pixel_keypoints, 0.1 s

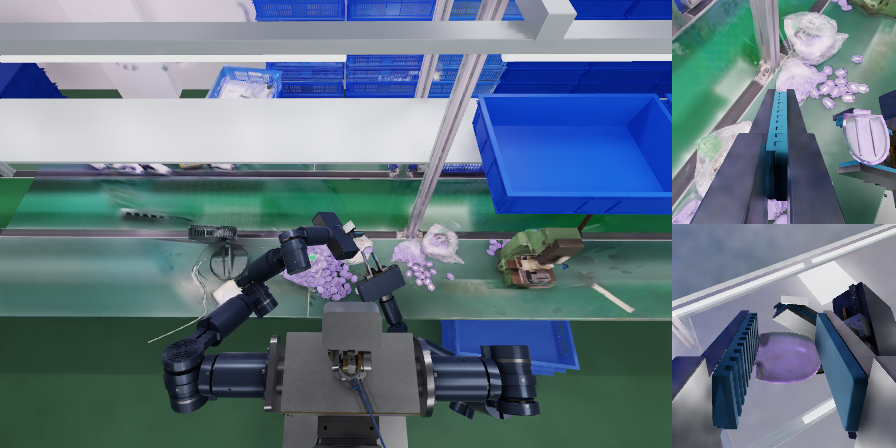R 109 98 1176, -38 -92 -13, -89 40 -23, 27. L 80 35 1153, 67 0 74, 49 74 -45, 0. Camera 1365, -1 -51 -86

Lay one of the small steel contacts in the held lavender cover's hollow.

R542584502533534501524540504 L500517502525519502522512502
